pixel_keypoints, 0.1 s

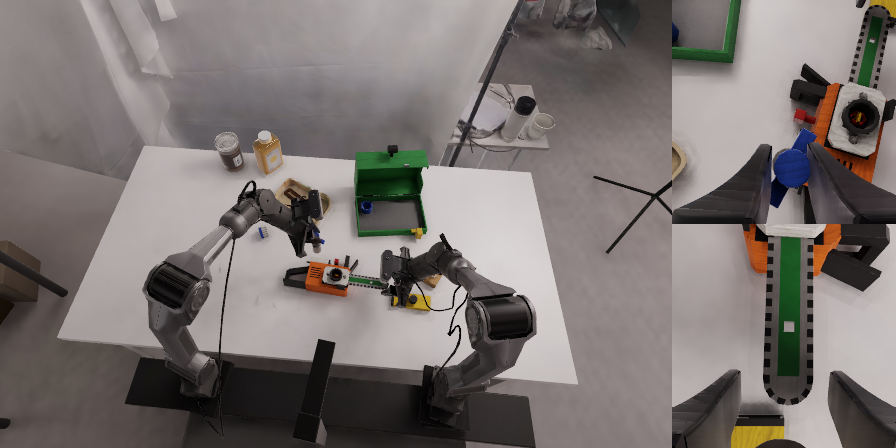R 141 162 1050, -48 37 79, 15 -86 49, 51. L -55 31 1011, 54 36 76, 13 86 -50, 19. Camera 1059, 1 -51 -86

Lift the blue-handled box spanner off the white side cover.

R590572493561612493563572498 L445491511475516517473506507
